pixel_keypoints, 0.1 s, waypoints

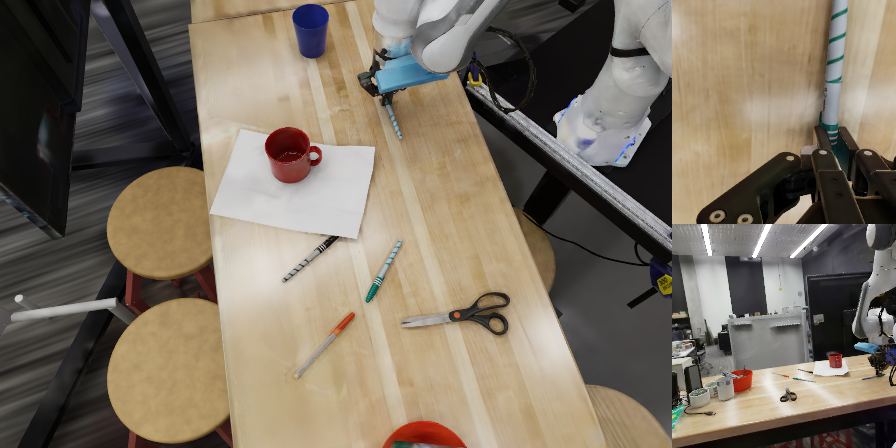R 109 -272 1127, 0 44 90, -96 24 -12, 12. Camera 896, 0 -45 -89

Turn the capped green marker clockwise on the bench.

R568255499568319494560315502
